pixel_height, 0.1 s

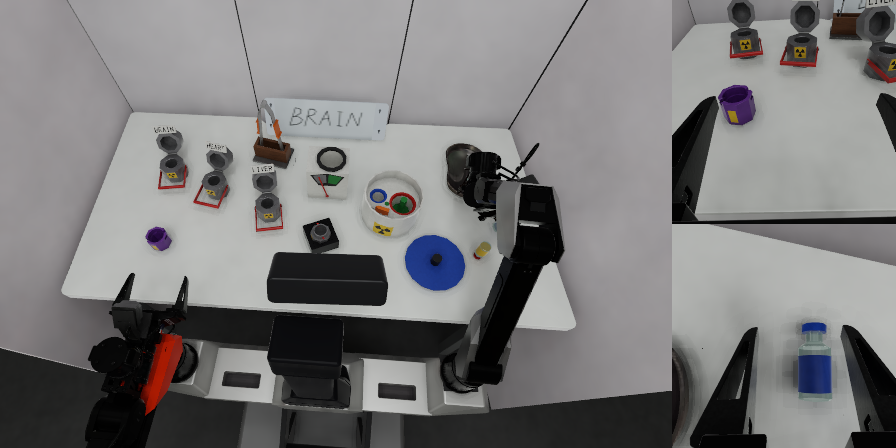R 475 832 494, 75 61 26, 32 1 -95, 50. L -355 762 263, 4 2 100, 100 4 -4, 103. Camera 899, 2 88 48, 100 -2 0

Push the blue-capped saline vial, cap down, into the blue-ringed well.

R513215061499503499501
